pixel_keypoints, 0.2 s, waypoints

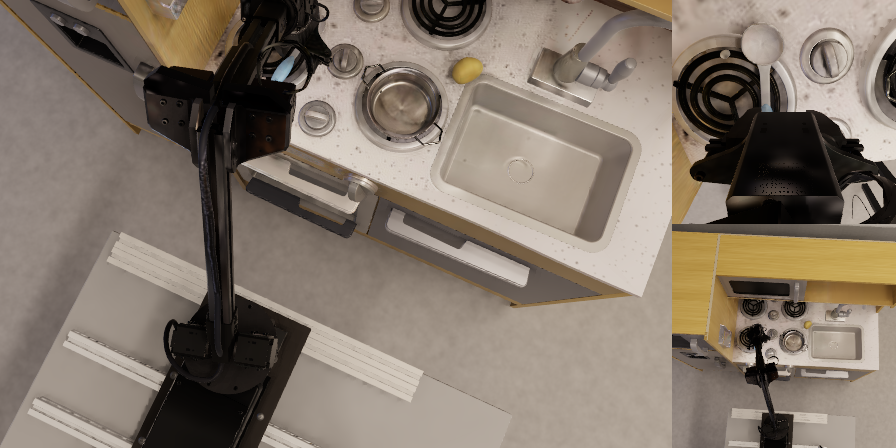R -49 -229 824, 3 16 99, 85 52 -11, 39. Camera 832, 0 -17 -99

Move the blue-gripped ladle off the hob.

R443186499437238499470268500
